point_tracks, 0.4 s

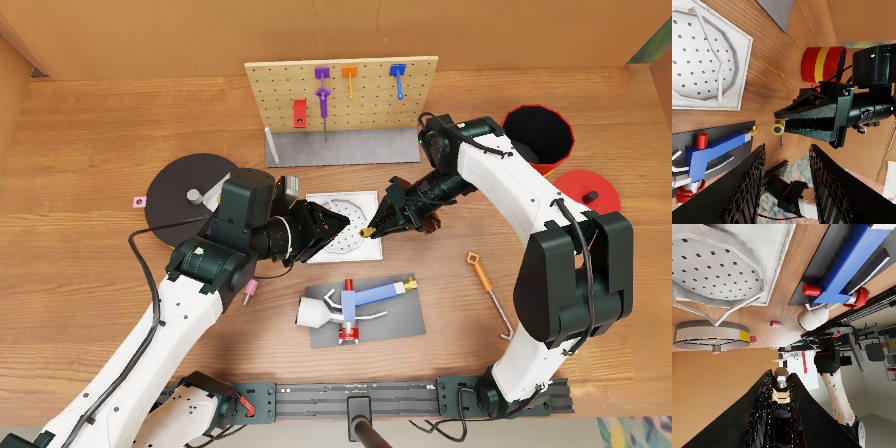R 72 11 689, -72 53 45, 37 84 -39, 15. L 0 7 633, 76 -11 64, 51 -52 -69, 37. Camera 801, -1 -34 -94
0: (431.9, 192.1, 0.635)
1: (372.0, 221.7, 0.696)
2: (380.1, 238.4, 0.682)
10: (272.8, 238.0, 0.556)
11: (345.0, 219.3, 0.614)
12: (327.3, 237.1, 0.653)

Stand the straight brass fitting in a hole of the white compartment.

0: (430.7, 192.6, 0.633)
1: (370.7, 226.0, 0.684)
2: (375.5, 235.5, 0.676)
10: (276.5, 245.3, 0.565)
11: (348.6, 227.8, 0.620)
12: (331.1, 246.1, 0.660)
